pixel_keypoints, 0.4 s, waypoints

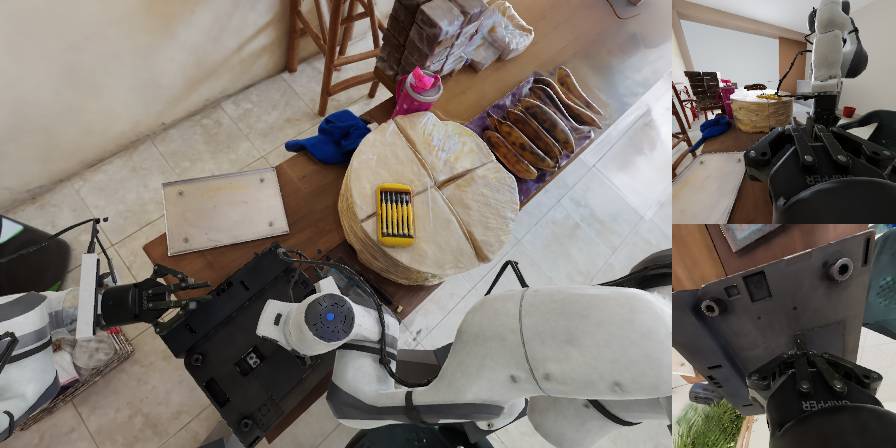R -106 269 754, -29 39 87, 46 85 -23, 3. L -257 131 632, 97 -13 21, 20 93 -31, 21. Camera 914, 15 -34 -93

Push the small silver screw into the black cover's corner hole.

R465665510453667508457678510 L301618500369618499368583501
